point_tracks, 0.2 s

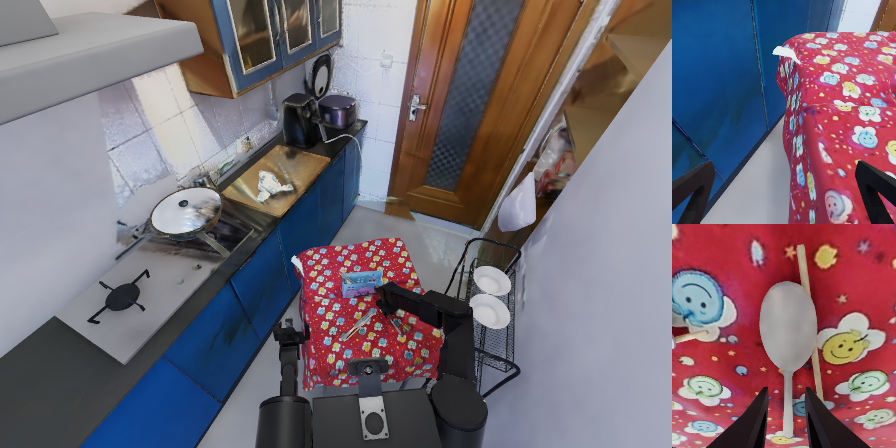R 245 421 1306, 11 81 57, 89 -34 30, 25. L -185 426 1206, -8 -38 92, 100 -7 5, 99. Camera 1253, -1 -70 -71
0: (388.6, 297.5, 1.237)
1: (384.6, 316.7, 1.299)
2: (392.7, 312.5, 1.313)
10: (290.9, 344.7, 1.095)
11: (306.8, 321.9, 1.209)
12: (278.9, 324.3, 1.203)

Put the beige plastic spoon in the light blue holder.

0: (388.8, 299.3, 1.242)
1: (384.9, 318.4, 1.304)
2: (393.0, 314.2, 1.318)
10: (290.7, 344.2, 1.094)
11: (306.7, 321.4, 1.208)
12: (278.8, 323.8, 1.201)
